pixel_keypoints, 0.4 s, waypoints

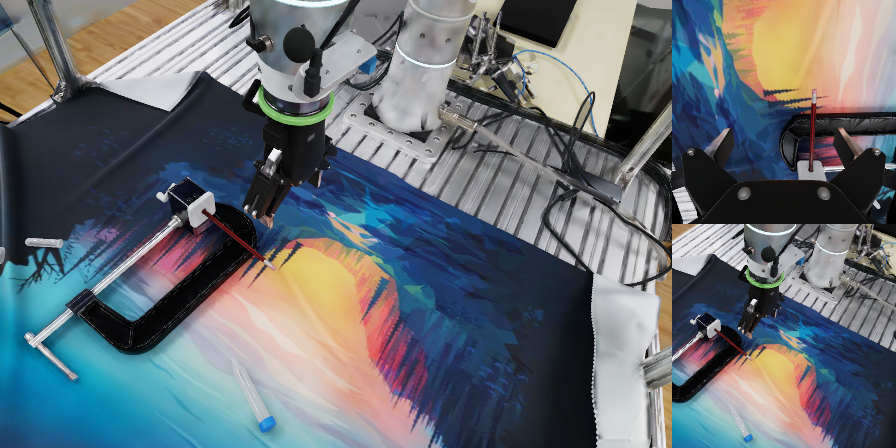R -66 -28 694, -12 60 79, -61 59 -53, 97. Camera 689, 12 -59 -80

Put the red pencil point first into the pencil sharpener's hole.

R465377506484435504435500507
